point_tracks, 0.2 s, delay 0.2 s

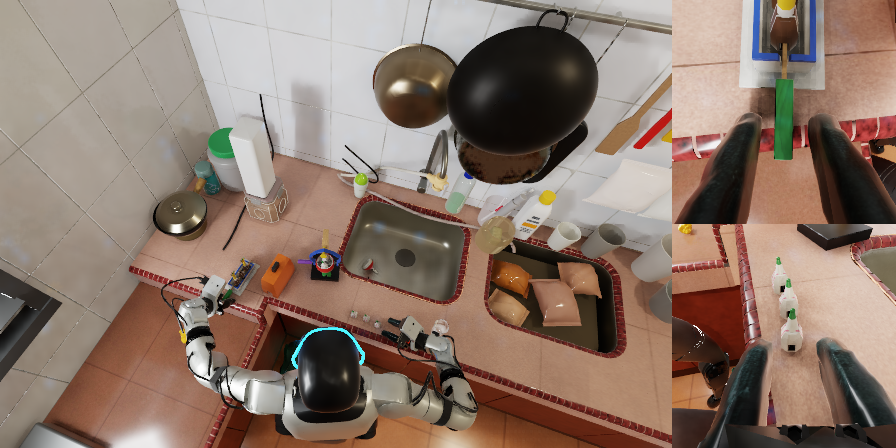R 162 320 1094, -78 -19 60, 53 -72 46, 27. L -361 243 1156, 26 0 97, 90 37 -24, 28. Camera 1131, 2 -54 -84
0: (424.6, 342.9, 1.023)
1: (384.9, 334.3, 1.084)
2: (391.9, 321.2, 1.105)
10: (202.3, 306.9, 1.040)
11: (231.4, 301.7, 1.150)
12: (219.2, 295.4, 1.162)

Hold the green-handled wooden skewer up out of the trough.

0: (424.6, 342.9, 1.023)
1: (384.9, 334.4, 1.083)
2: (392.0, 321.2, 1.105)
10: (202.5, 306.7, 1.041)
11: (230.9, 301.3, 1.152)
12: (219.6, 295.5, 1.162)
